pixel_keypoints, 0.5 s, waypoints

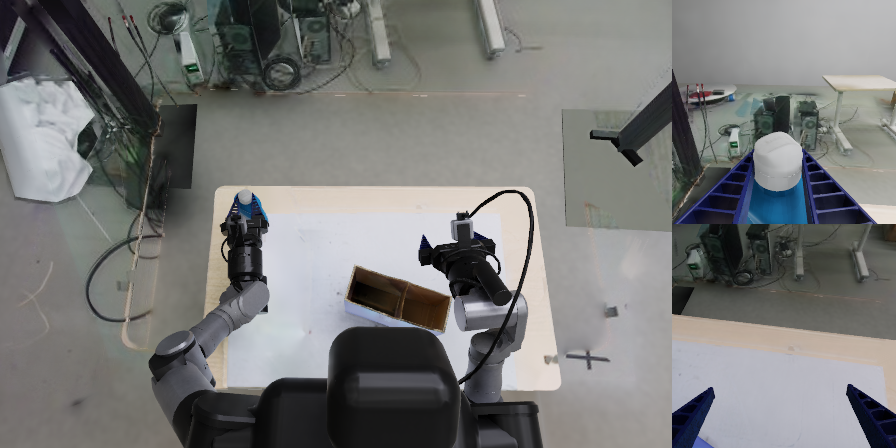R 260 24 1149, -12 -54 83, 99 -15 5, 103. L -244 -74 1311, -7 -94 33, 100 -7 1, 37. Camera 1389, -1 -35 -94

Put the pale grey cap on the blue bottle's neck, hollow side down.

L410525502414462504407462504
